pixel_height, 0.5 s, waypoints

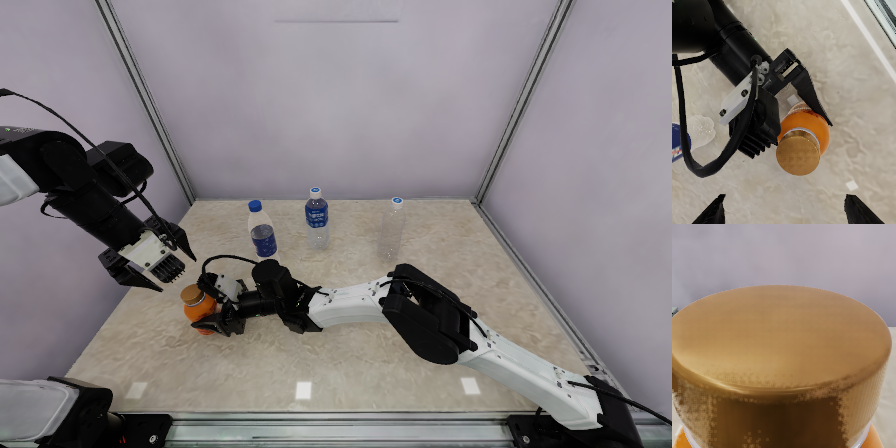R -294 497 293, -99 11 -9, -9 1 100, 58. L -297 357 293, 31 95 4, -56 22 -80, 67. Camera 574, 0 65 76, 100 0 0

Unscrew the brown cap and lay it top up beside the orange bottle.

R202312077500500500483 L191291148470505507499
